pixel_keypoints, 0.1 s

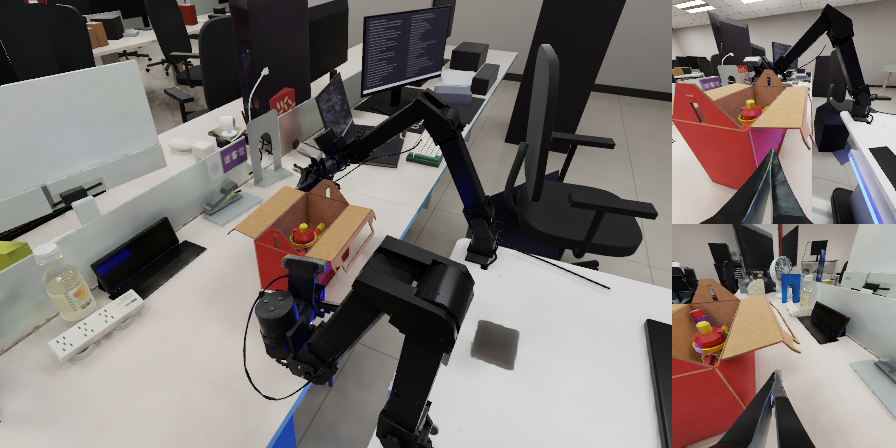R -106 -85 1040, -65 59 -48, -75 -39 54, 0. L -43 102 775, 22 -54 81, 97 15 -17, 0. Camera 688, 0 -81 -59

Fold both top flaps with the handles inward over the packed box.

R486423483458460482453456482 L468629524489566521479564521
